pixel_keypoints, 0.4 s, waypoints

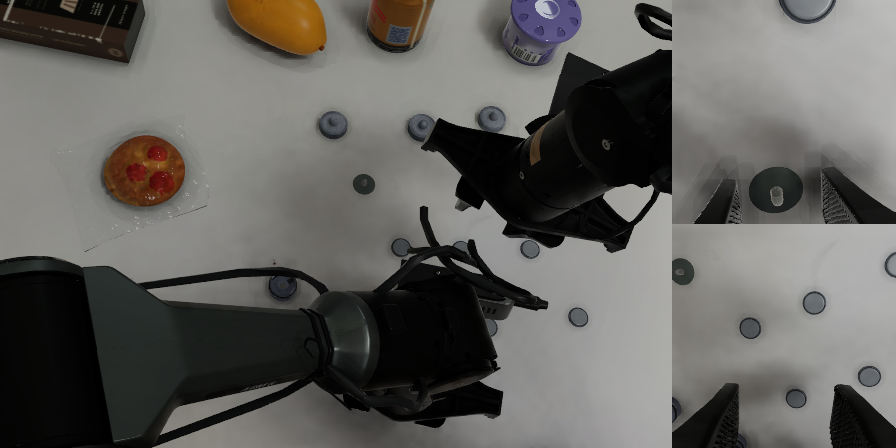R 128 -13 634, -18 21 96, 88 48 6, 38. L 47 154 697, -10 38 92, 97 24 0, 34. Camera 708, 10 -38 -92

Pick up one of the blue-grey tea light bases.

R721414500623449500687503500 L572710442572747462499705454
